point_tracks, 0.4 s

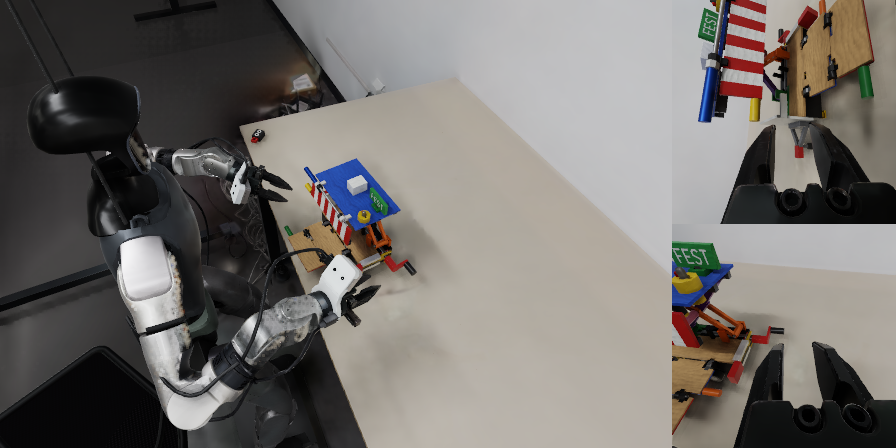R 61 107 732, 77 -25 59, 60 61 -52, 22. L -117 -68 936, 91 39 14, -40 74 53, 27. Camera 792, 0 -64 -77
0: (316.8, 308.2, 0.661)
1: (362.7, 275.7, 0.743)
2: (377.6, 291.7, 0.721)
10: (235.7, 173.1, 0.919)
11: (281.7, 202.4, 0.948)
12: (288.5, 186.5, 0.923)

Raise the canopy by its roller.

0: (316.7, 308.2, 0.661)
1: (362.4, 275.3, 0.743)
2: (377.8, 291.9, 0.721)
10: (238.8, 168.2, 0.914)
11: (288.3, 192.1, 0.939)
12: (292.5, 176.1, 0.909)
